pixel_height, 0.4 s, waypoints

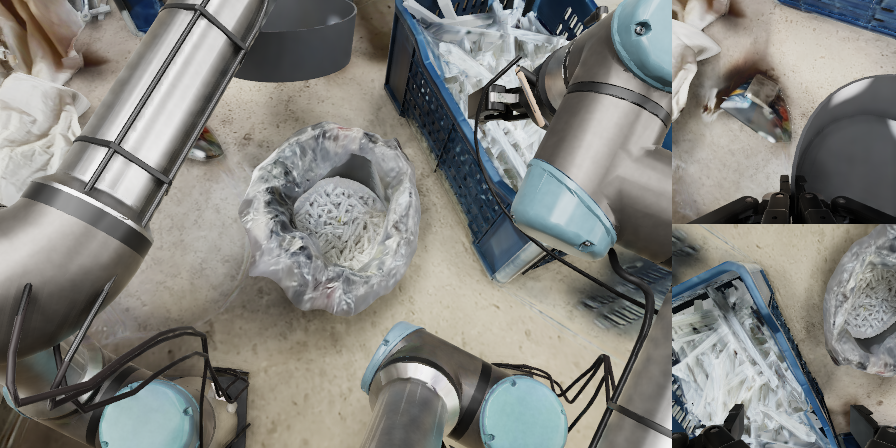R 218 598 342, -2 94 34, -100 -3 2, 88. L -188 680 527, -17 97 -16, 85 23 47, 6. Camera 978, -1 95 32, 100 1 0

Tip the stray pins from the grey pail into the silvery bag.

R499126366495501500500 L211034277515510499494
